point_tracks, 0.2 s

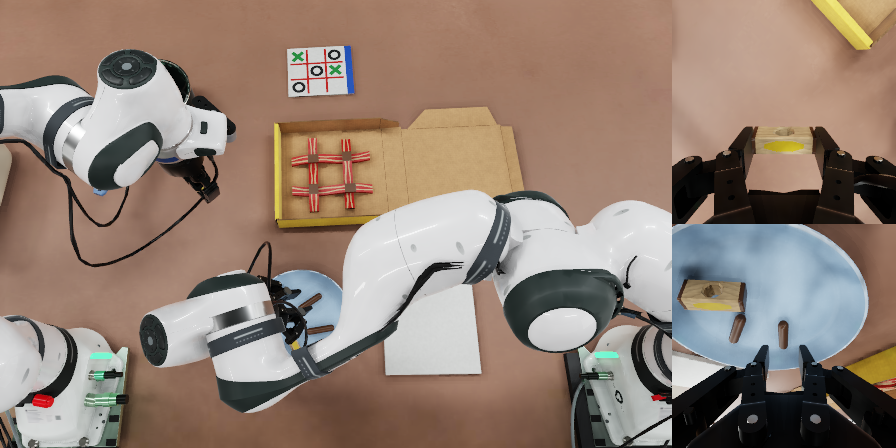R -69 150 993, 49 -1 87, -57 -76 31, 34. L -252 -68 972, 2 36 93, 71 66 -26, 52. Camera 1032, -1 -36 -93
0: (260.6, 312.9, 0.889)
1: (307.4, 314.5, 0.985)
2: (291.9, 291.4, 1.001)
10: (181.7, 156.4, 0.860)
11: (212.9, 199.9, 0.962)
12: (188.2, 175.2, 0.981)

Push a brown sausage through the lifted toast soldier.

0: (261.5, 315.2, 0.904)
1: (307.4, 316.8, 1.000)
2: (292.2, 294.0, 1.017)
10: (194.4, 149.3, 0.864)
11: (219.7, 189.5, 0.967)
12: (208.5, 179.8, 0.978)
